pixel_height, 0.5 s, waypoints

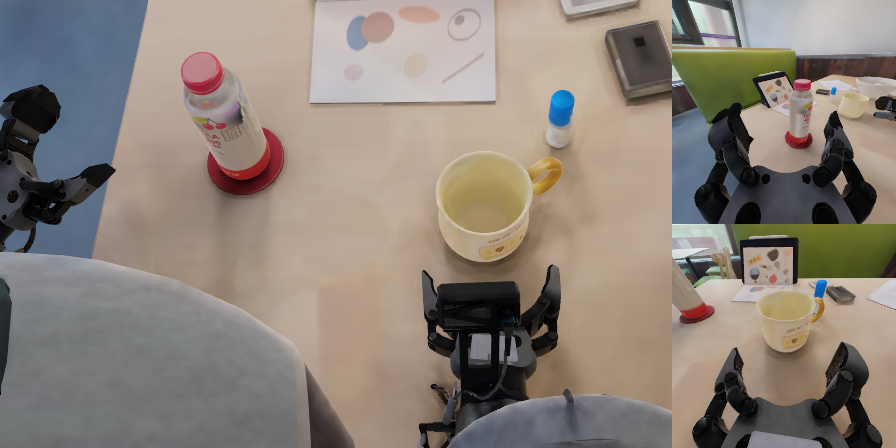R 34 809 309, 2 12 99, 100 0 -2, 120. L -357 691 434, 76 -21 62, 63 0 -77, 103. Camera 867, -13 90 41, 99 14 0

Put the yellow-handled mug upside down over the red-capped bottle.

R485208043501500500501 L079128176500500500499
